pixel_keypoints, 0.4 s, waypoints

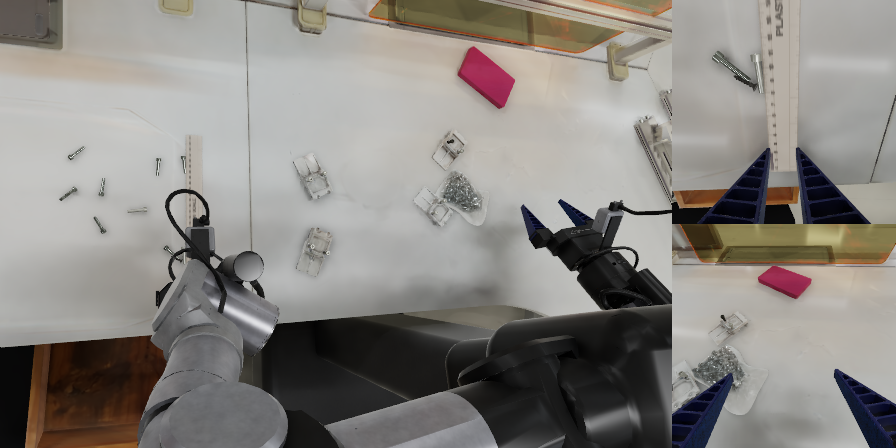R 426 -37 988, -35 -76 54, 90 -12 41, 103. L -237 125 815, -37 6 93, 93 0 37, 27. Camera 866, 38 -9 -92

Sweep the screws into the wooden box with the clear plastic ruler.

L350619486356608486333610490
